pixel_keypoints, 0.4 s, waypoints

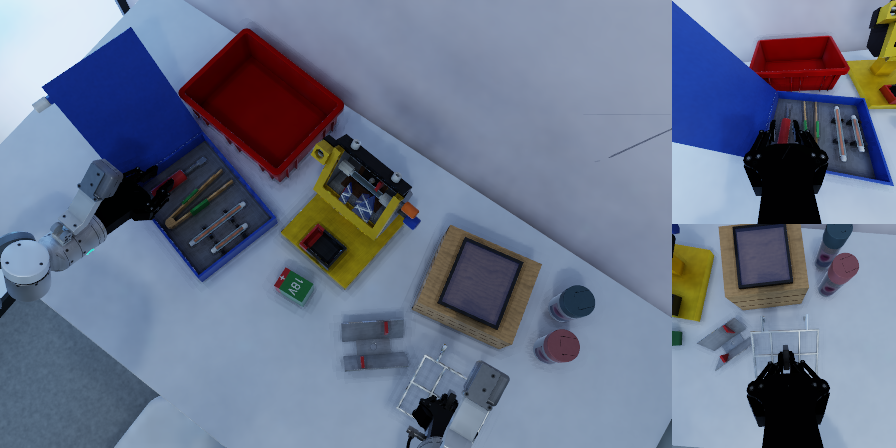R 166 268 905, 25 -17 95, 87 47 -14, 10. L -298 -75 1031, 54 -55 64, 77 63 -10, 30. Camera 1030, 0 -29 -96

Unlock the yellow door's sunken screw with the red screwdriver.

R633837513630779513641791514 L272491506337446506317422505
